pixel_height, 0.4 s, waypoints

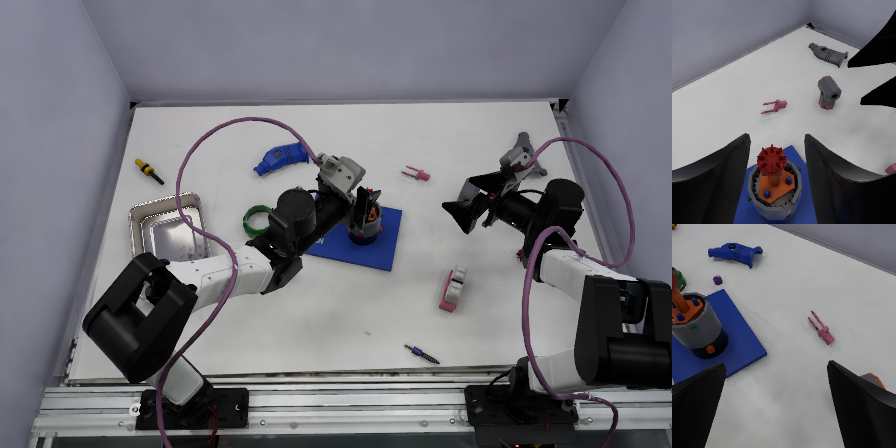R 256 805 534, -71 12 70, 70 6 71, 86. L 61 750 510, 69 -1 73, 73 -1 -69, 46. Camera 969, 0 87 50, 100 -1 0

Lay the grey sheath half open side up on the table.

R507159125471542481501 L367186219500500500499
